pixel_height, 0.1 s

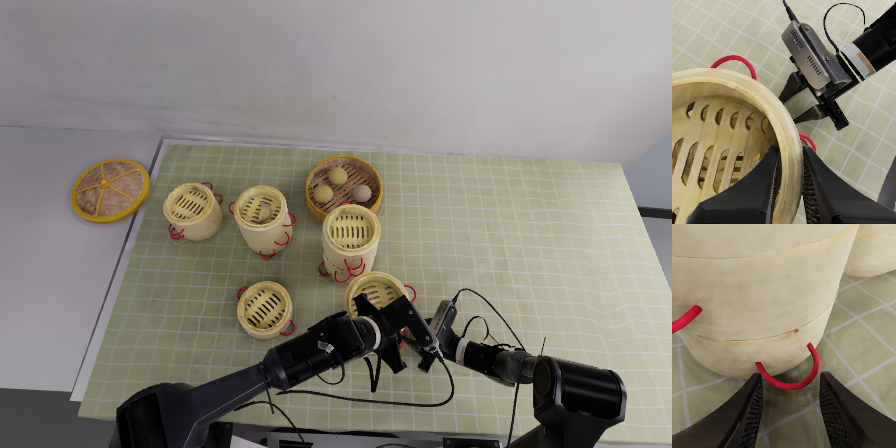R 185 905 181, -75 51 42, 49 0 87, 36. L 118 712 147, 49 84 24, 45 -1 -89, 14. Camera 926, 1 89 46, 100 -1 0

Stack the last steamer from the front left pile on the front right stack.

R407331021500500500464 L395329218502501498486
